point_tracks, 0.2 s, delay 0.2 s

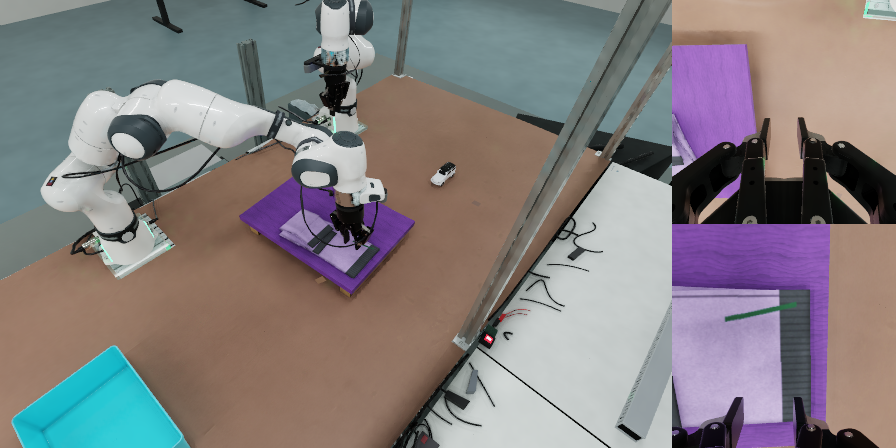R 48 55 1108, 7 70 71, 76 42 -49, 39. L -3 -405 1344, 0 68 73, 64 -56 53, 30. Camera 1018, 0 -68 -73
0: (350.5, 213.4, 1.022)
1: (344.5, 238.2, 1.122)
2: (360.4, 247.2, 1.093)
10: (335.0, 78.0, 1.257)
11: (339.6, 107.7, 1.357)
12: (330.7, 113.3, 1.331)

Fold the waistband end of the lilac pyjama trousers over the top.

0: (360.1, 220.7, 1.028)
1: (353.3, 246.2, 1.126)
2: (369.7, 254.8, 1.095)
10: (335.0, 78.1, 1.257)
11: (339.6, 107.8, 1.358)
12: (330.6, 113.4, 1.331)
